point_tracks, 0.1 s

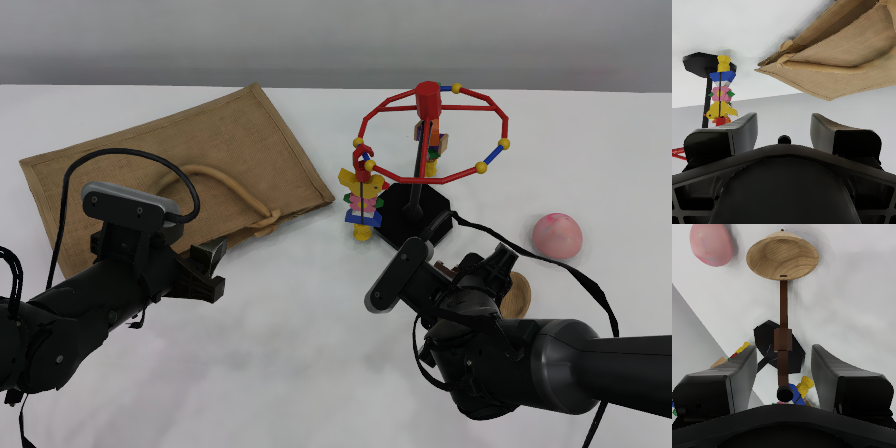R 144 73 634, 18 -13 98, -55 81 21, 44. L -152 16 606, 35 -34 87, -91 -33 24, 49. Camera 698, -2 -54 -84
0: (468.0, 319.5, 0.517)
1: (478.9, 265.9, 0.628)
2: (445.9, 309.8, 0.641)
10: (120.9, 286.4, 0.501)
11: (170.3, 228.3, 0.614)
12: (224.2, 249.4, 0.597)

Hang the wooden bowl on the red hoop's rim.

0: (467.8, 319.6, 0.517)
1: (479.2, 265.7, 0.628)
2: (445.5, 310.3, 0.641)
10: (117.0, 288.2, 0.500)
11: (164.8, 229.4, 0.613)
12: (220.2, 250.1, 0.597)
